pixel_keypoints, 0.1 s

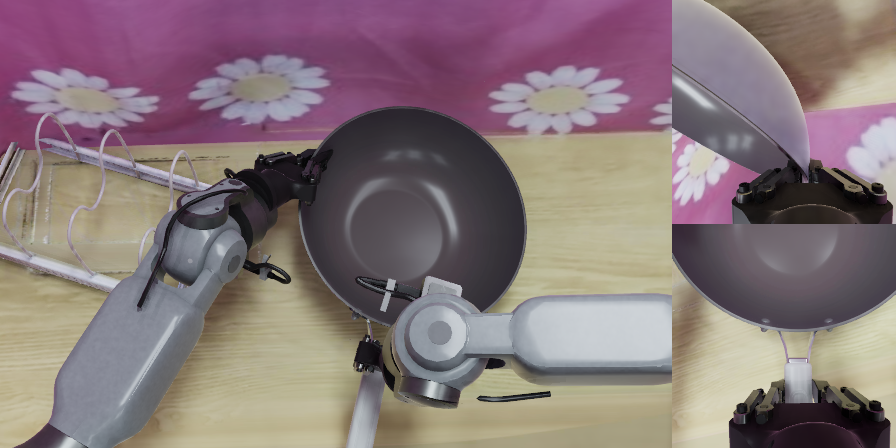R 49 183 1213, -19 22 96, 95 29 12, 30. L -12 -96 1308, 51 -39 77, -85 -35 39, 8. Camera 1334, 0 -32 -95

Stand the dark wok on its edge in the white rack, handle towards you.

R566682486523685486537694484 L456394469496348473509358476
